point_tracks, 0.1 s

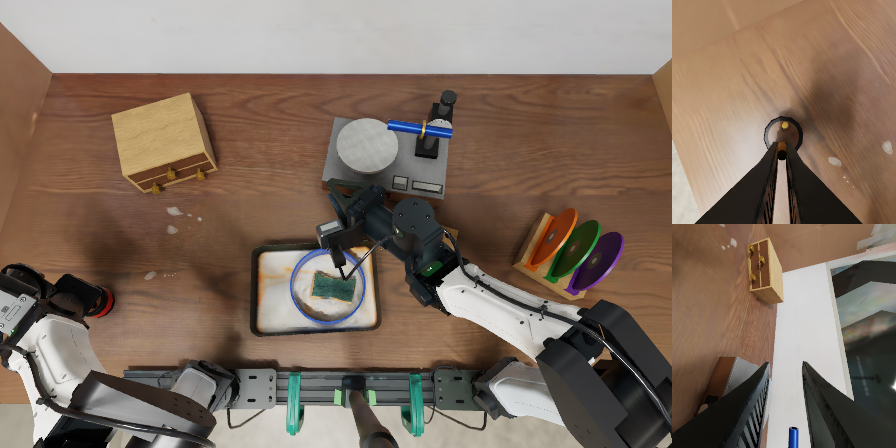R -3 -60 653, -72 -56 41, -3 -57 -82, 33. L -491 141 674, -48 1 88, 50 -82 28, 9. Camera 786, 0 -34 -94
0: (386.0, 228.8, 0.603)
1: (334.8, 199.9, 0.675)
2: (333.9, 180.9, 0.631)
10: (59.7, 313.7, 0.569)
11: (77.1, 293.2, 0.678)
12: (65.9, 307.0, 0.670)

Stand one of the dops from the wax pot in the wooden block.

0: (385.9, 228.8, 0.603)
1: (334.8, 200.3, 0.676)
2: (333.9, 180.4, 0.630)
10: (55.8, 312.8, 0.563)
11: (70.3, 293.7, 0.669)
12: (62.5, 303.2, 0.663)
